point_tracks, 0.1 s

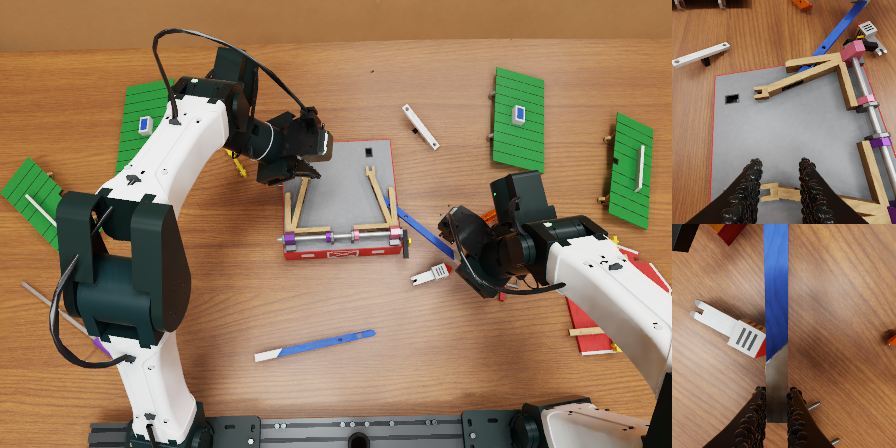R 222 70 751, -17 20 96, 67 -69 26, 11. L -35 -96 741, 70 23 67, -7 96 -25, 23. Camera 789, 0 -35 -94
0: (508.4, 256.5, 0.635)
1: (463.8, 272.9, 0.747)
2: (475.0, 259.3, 0.755)
10: (254.7, 139.7, 0.660)
11: (313.8, 178.2, 0.736)
12: (316.0, 153.5, 0.747)

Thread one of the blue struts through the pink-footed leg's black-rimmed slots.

0: (499.2, 248.5, 0.639)
1: (457.8, 263.4, 0.752)
2: (465.0, 254.9, 0.757)
10: (254.7, 139.8, 0.660)
11: (313.8, 178.4, 0.736)
12: (316.0, 153.4, 0.747)
